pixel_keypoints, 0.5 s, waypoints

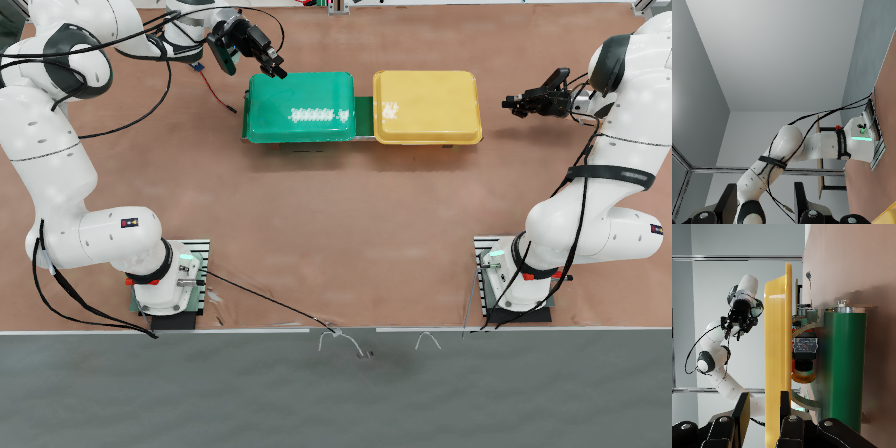R 536 -380 1074, -100 -5 -1, -2 25 97, 26. L -141 -397 876, 69 66 -29, 7 33 94, 44. Camera 1068, -1 -27 -96

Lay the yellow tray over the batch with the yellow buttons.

R718313471684304467674321477 L416231500448283504442251496
